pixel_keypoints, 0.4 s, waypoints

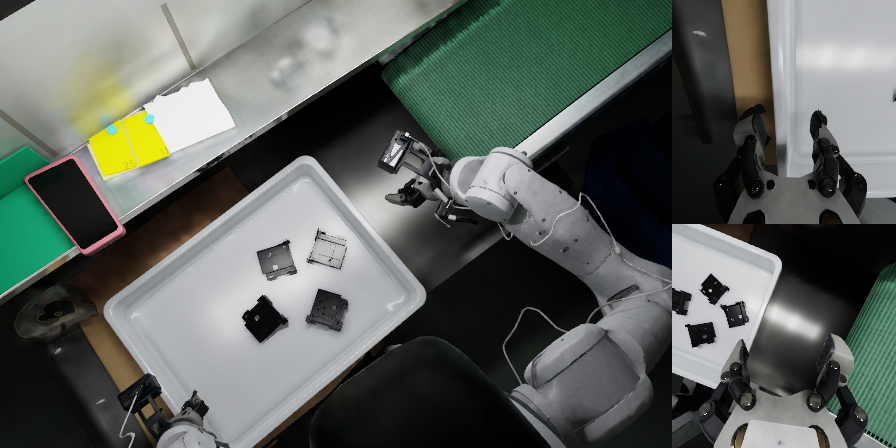R 123 -93 1153, -56 -13 82, 49 -85 20, 101. L -301 360 1182, -25 -9 96, 78 -61 14, 58. Camera 1305, 0 -23 -97

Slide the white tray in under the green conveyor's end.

R608434500548470500580387501 L347815501355765498339785503
